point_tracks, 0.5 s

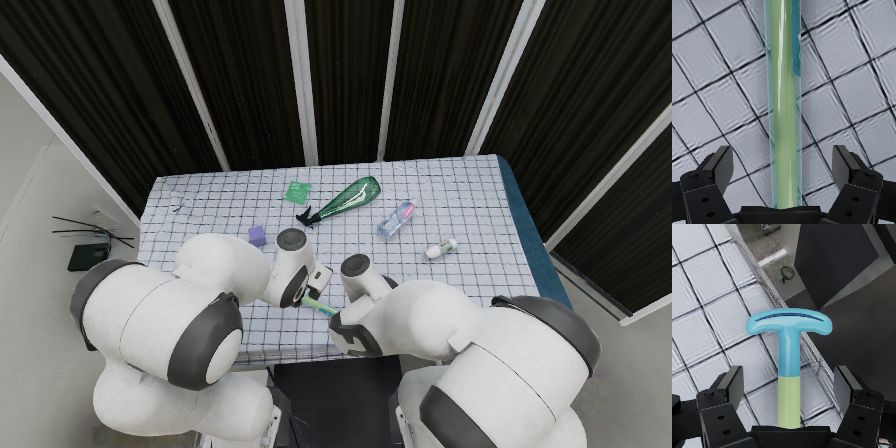R 124 301 1023, 25 64 73, -46 74 -49, 62. L -94 209 1086, 2 53 85, -47 75 -46, 67. Camera 1099, -2 -54 -84
0: (371.6, 308.5, 0.936)
1: (384.5, 315.6, 1.044)
2: (373.1, 340.7, 1.003)
10: (301.2, 276.1, 0.984)
11: (297.9, 304.2, 1.065)
12: (312.5, 280.3, 1.106)

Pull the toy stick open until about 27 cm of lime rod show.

0: (375.2, 314.6, 0.956)
1: (387.5, 321.4, 1.063)
2: (376.4, 346.1, 1.022)
10: (302.2, 280.4, 1.011)
11: (298.9, 308.0, 1.091)
12: (312.9, 284.4, 1.133)
